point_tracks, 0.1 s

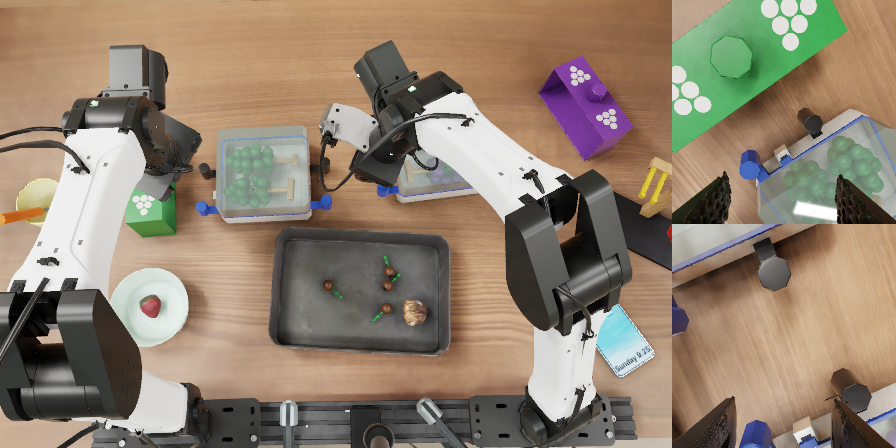R 49 -95 889, -26 20 95, 35 -89 28, 43. L -236 -83 818, -8 7 99, 47 -88 10, 54. Camera 902, -1 -30 -95
0: (394.6, 136.9, 0.775)
1: (360.4, 180.9, 0.880)
2: (373.9, 145.9, 0.898)
10: (151.1, 149.5, 0.699)
11: (184.6, 144.1, 0.822)
12: (158.9, 188.5, 0.814)

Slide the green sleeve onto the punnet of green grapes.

0: (353.8, 114.5, 0.780)
1: (334.4, 170.9, 0.880)
2: (333.2, 133.8, 0.900)
10: (105.3, 128.2, 0.704)
11: (150.0, 135.9, 0.829)
12: (140.3, 184.6, 0.813)
